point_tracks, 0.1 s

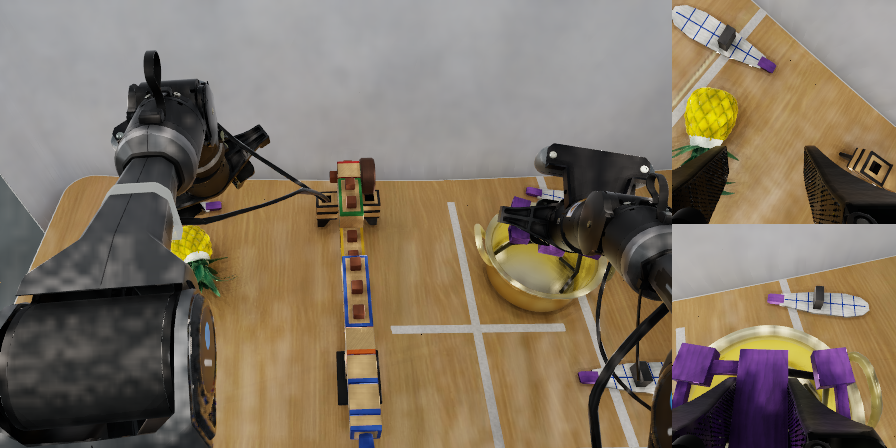R 289 0 681, 15 -3 99, 97 18 -14, 31. L -153 -41 660, -5 22 97, 79 -59 17, 49. Camera 661, 0 -60 -80
0: (586.7, 227.5, 0.562)
1: (536.3, 220.5, 0.685)
2: (576.8, 227.6, 0.677)
10: (195.2, 159.0, 0.543)
11: (238.1, 175.9, 0.666)
12: (193.0, 207.8, 0.654)

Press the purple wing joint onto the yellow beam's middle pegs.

0: (590.0, 219.9, 0.553)
1: (543.6, 215.3, 0.674)
2: (574.0, 220.5, 0.669)
10: (192.1, 159.4, 0.541)
11: (235.8, 176.0, 0.664)
12: (189.9, 208.5, 0.652)
